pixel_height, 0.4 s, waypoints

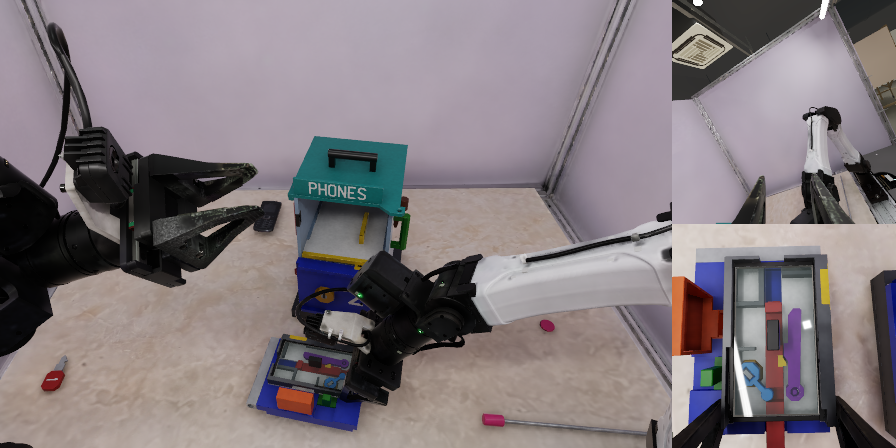R 27 600 361, -48 87 11, 21 -1 98, 83. L -74 205 280, 94 -33 5, 20 43 -88, 34. Camera 664, 0 65 76, 100 0 0

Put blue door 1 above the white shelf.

R379308209504502515459 L243193459500500500499
